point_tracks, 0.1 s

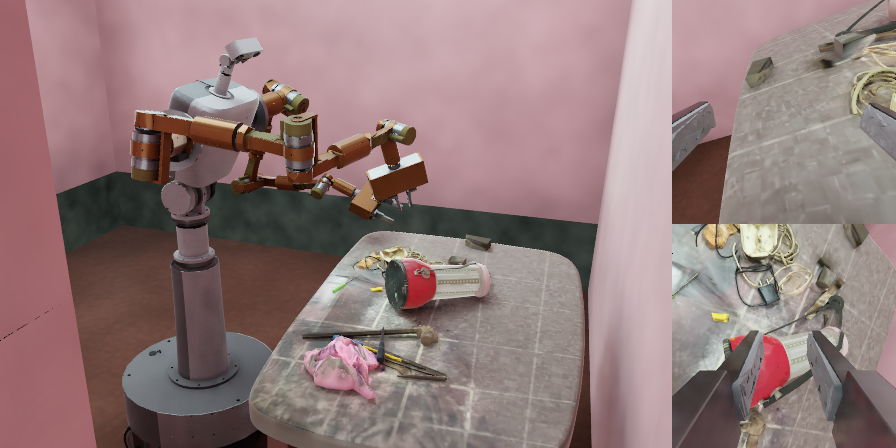R 199 -57 1830, 26 68 68, 94 -35 -1, 23. L 214 -40 2310, 87 45 -19, -44 56 -70, 84. Camera 872, 0 -94 -34
0: (396.4, 174.0, 1.748)
1: (397.6, 207.0, 1.831)
2: (411.6, 201.8, 1.830)
10: (365.7, 198.6, 2.333)
11: (389.1, 221.0, 2.274)
12: (399.9, 205.4, 2.346)

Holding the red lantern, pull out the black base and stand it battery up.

0: (396.7, 175.1, 1.746)
1: (397.8, 208.1, 1.829)
2: (411.6, 203.0, 1.828)
10: (366.1, 198.1, 2.332)
11: (389.6, 220.5, 2.273)
12: (400.3, 204.9, 2.346)
